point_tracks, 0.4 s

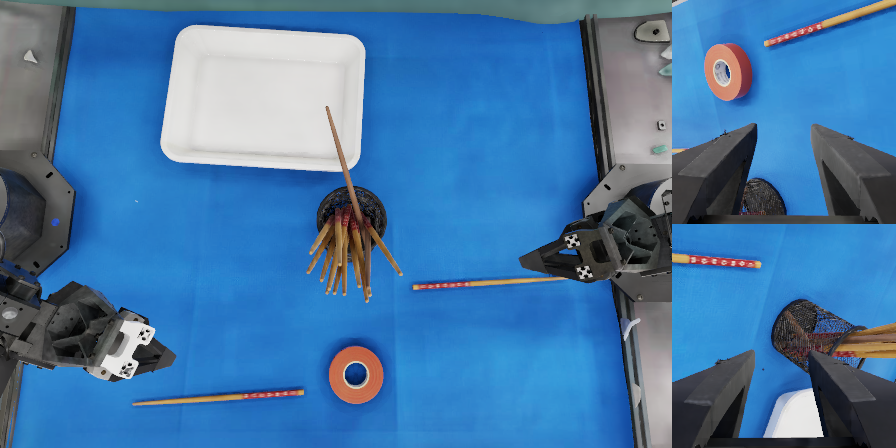R 226 38 503, -66 29 69, -69 14 -71, 28. L -192 139 475, 54 50 68, -77 -5 64, 28. Camera 665, 2 -21 -98
0: (658.4, 226.6, 0.420)
1: (542.8, 253.4, 0.520)
2: (527.3, 261.4, 0.486)
10: (46.9, 312.6, 0.393)
11: (145.7, 348.5, 0.490)
12: (168.6, 359.0, 0.460)

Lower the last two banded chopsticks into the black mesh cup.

0: (648.3, 236.0, 0.437)
1: (548.0, 254.9, 0.547)
2: (532.7, 275.5, 0.518)
10: (46.1, 349.5, 0.398)
11: (133.4, 367.5, 0.506)
12: (153.4, 393.3, 0.476)
